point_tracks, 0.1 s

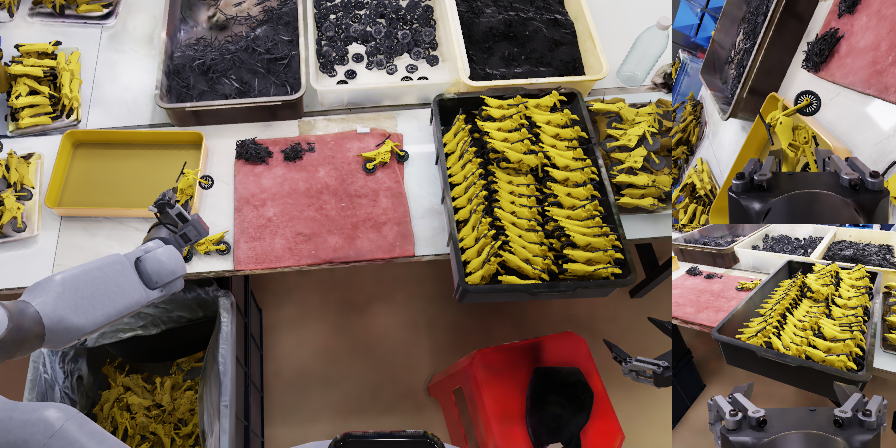R 488 178 954, -31 -38 87, 91 -37 17, 90. L -331 -61 1218, -9 -47 88, 49 74 45, 36. Camera 1145, -2 -46 -89
0: (689.0, 373.5, 0.850)
1: (600.4, 343.5, 0.945)
2: (654.7, 317.1, 0.964)
10: (171.8, 221.8, 1.112)
11: (189.0, 205.4, 1.230)
12: (172.8, 185.2, 1.205)

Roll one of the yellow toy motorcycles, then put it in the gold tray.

10: (155.1, 212.3, 1.114)
11: (166.9, 192.6, 1.226)
12: (160.6, 185.6, 1.217)
